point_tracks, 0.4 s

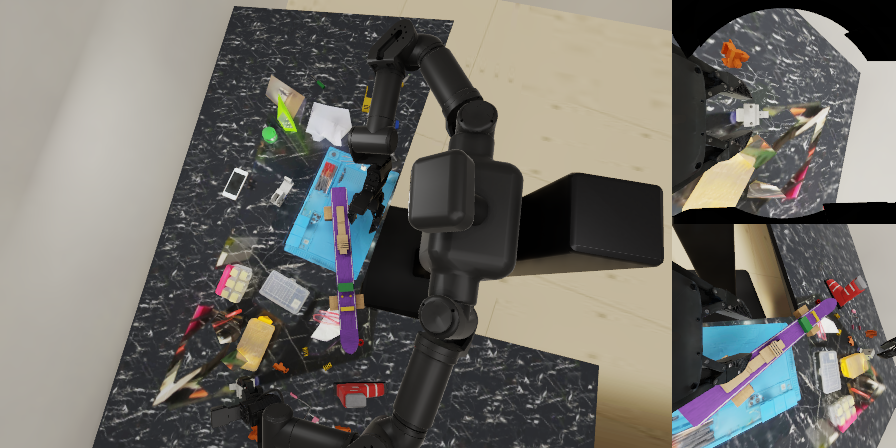R 85 5 1143, -14 68 72, -86 -44 25, 66. L -309 554 1079, -49 23 84, -12 -97 19, 63. Camera 1259, 0 -19 -98
0: (367.6, 200.0, 1.057)
1: (371.4, 230.9, 1.133)
2: (349.5, 219.9, 1.154)
10: (251.8, 401.3, 0.978)
11: (240.8, 379.6, 1.087)
12: (242.6, 406.8, 1.071)

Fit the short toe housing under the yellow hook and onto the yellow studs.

0: (360.6, 217.5, 1.064)
1: (367.6, 247.0, 1.136)
2: (344.0, 239.8, 1.152)
10: (251.9, 401.2, 0.978)
11: (240.8, 379.7, 1.087)
12: (242.6, 406.7, 1.071)
